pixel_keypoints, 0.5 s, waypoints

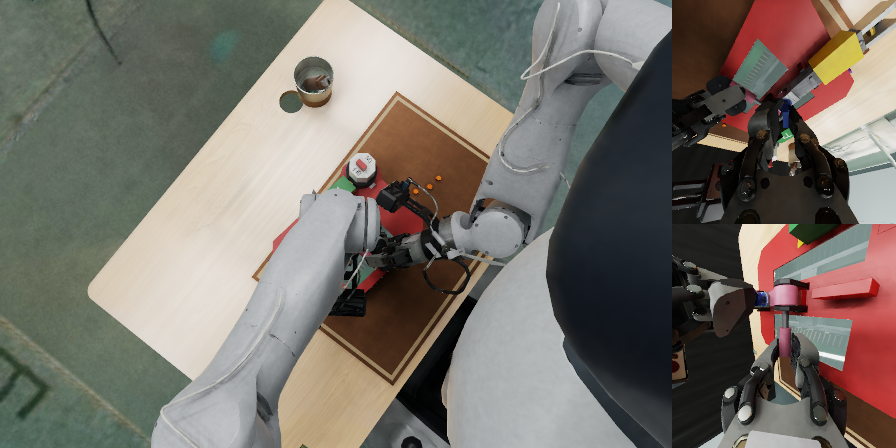R 66 63 1026, -81 24 53, 45 -33 83, 15. L 0 41 993, -1 17 98, -100 -2 0, 7. Camera 1109, 0 -17 -98

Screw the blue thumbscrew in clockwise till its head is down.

R591522501529549503535540498 L501521499494536499507537499
